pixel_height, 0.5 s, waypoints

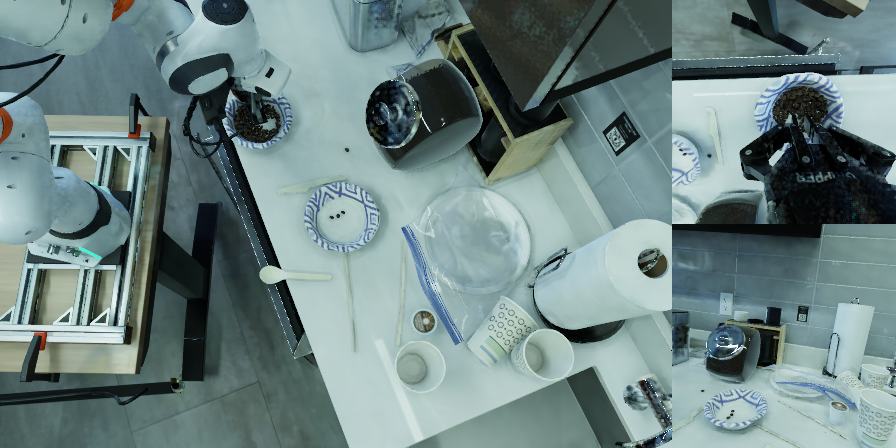R -173 1029 571, 0 100 0, -33 0 95, 19. Camera 1071, 0 95 30, 100 0 0

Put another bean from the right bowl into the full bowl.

R286147081500513501507
